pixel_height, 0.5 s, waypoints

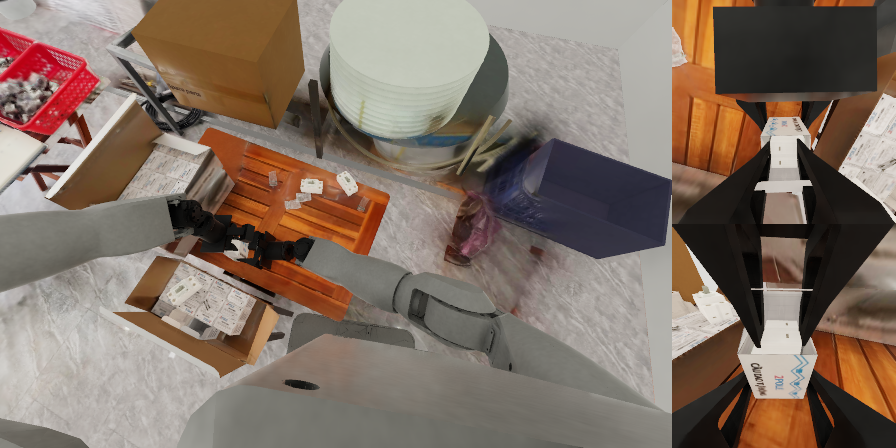R -291 807 222, -98 21 7, 7 0 100, 58. L -294 749 225, 21 98 -3, -7 -2 -100, 29. Base. Head 9 69. Camera 873, 0 93 36, 100 0 0

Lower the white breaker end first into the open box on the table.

R242250066500500500495 L235243123501500500513 E500501
